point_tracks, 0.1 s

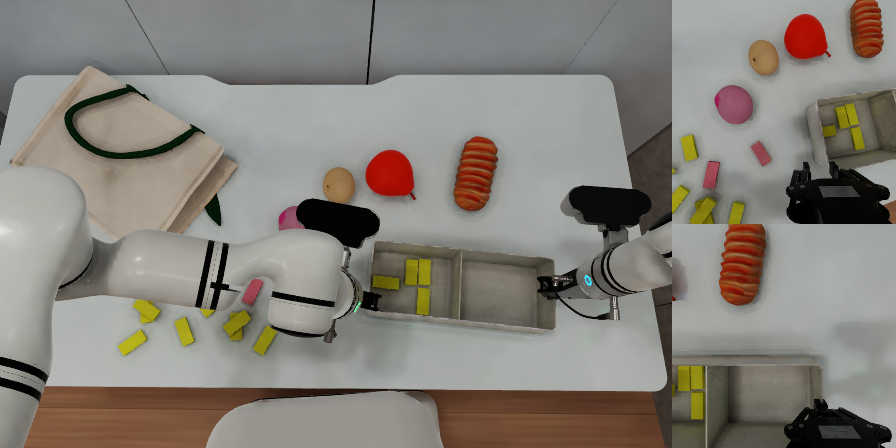R 347 112 773, 2 30 95, 99 10 -5, 2. L 28 111 744, 17 16 97, 96 21 -20, 32. Camera 841, -1 -30 -96
0: (589.1, 279.8, 0.659)
1: (545.8, 293.2, 0.774)
2: (559.7, 294.6, 0.773)
10: (342.2, 294.8, 0.628)
11: (370.8, 300.4, 0.739)
12: (338.3, 292.4, 0.749)

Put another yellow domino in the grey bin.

0: (589.1, 279.8, 0.659)
1: (546.5, 293.2, 0.774)
2: (559.2, 294.6, 0.773)
10: (318.4, 302.7, 0.634)
11: (348.8, 309.6, 0.746)
12: (316.8, 300.3, 0.756)
